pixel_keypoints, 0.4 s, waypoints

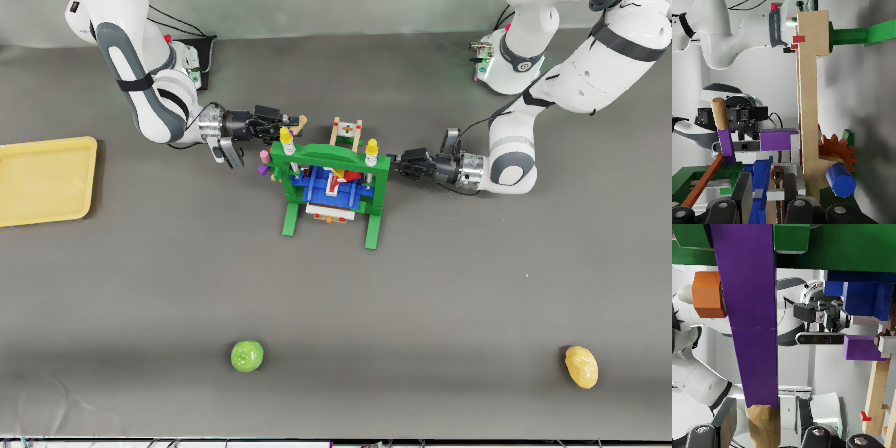R -97 -237 981, 100 2 -3, 3 34 94, 40. L 140 -161 1043, -98 -15 9, 4 33 94, 22. Camera 1061, -4 -32 -95

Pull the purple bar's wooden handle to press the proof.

R411352500459351519460358481 L600417499553414503554401496
